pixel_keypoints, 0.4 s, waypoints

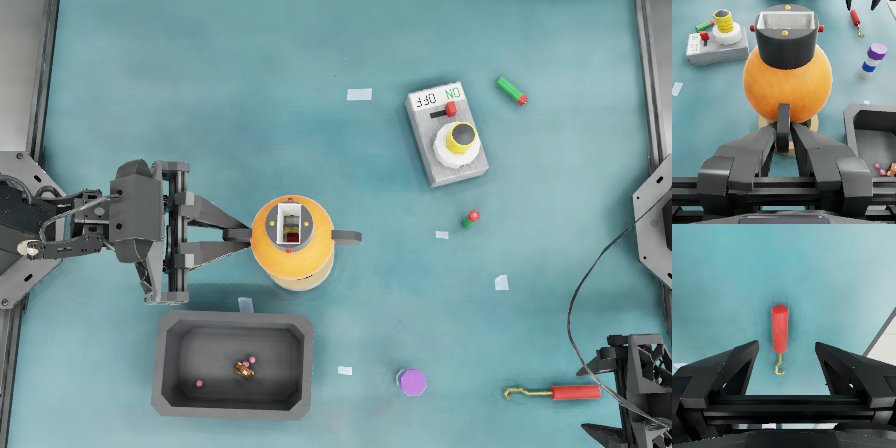R 315 214 715, -27 21 94, 4 98 -21, 56. L -112 15 667, 88 5 48, 5 98 -19, 10. Camera 781, 2 -20 -98

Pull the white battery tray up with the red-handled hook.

R836774500752712501761814500 L299512520406531521405506518
